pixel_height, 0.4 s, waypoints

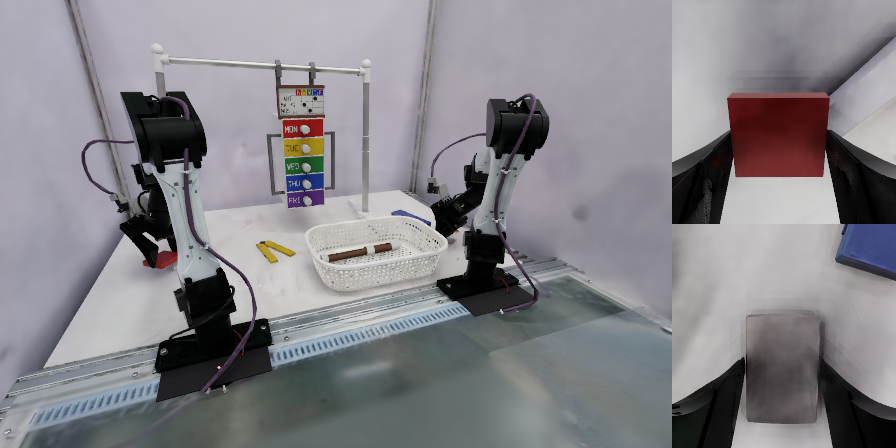R 331 432 895, -54 75 39, 63 5 77, 56. L -452 406 712, -44 89 12, 35 4 94, 67. Camera 456, 0 40 91, 100 0 0

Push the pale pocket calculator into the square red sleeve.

R440234021506504498460 L185254059505548499459
